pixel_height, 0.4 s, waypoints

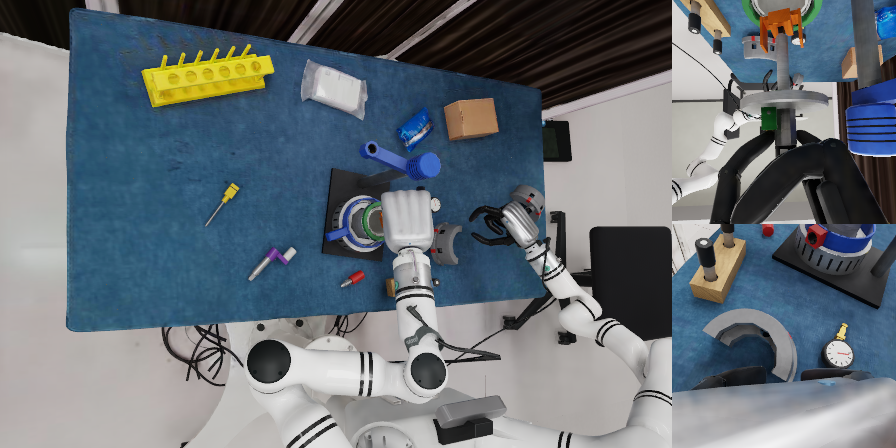R 772 892 66, -75 65 -13, -32 -17 93, 27, tips -11 97 118, -29 119 145, -26 72 85, -38 80 64, -56 81 57. L 494 716 68, 86 51 6, -5 -2 100, 19, tips 21 98 108, 48 121 136, 41 79 83, 54 82 67, 68 86 54. Camera 967, 42 91 6, 91 -42 0

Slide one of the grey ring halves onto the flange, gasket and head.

R473227075500500500506t500500499i500500500 L405219207499499501481i500499500
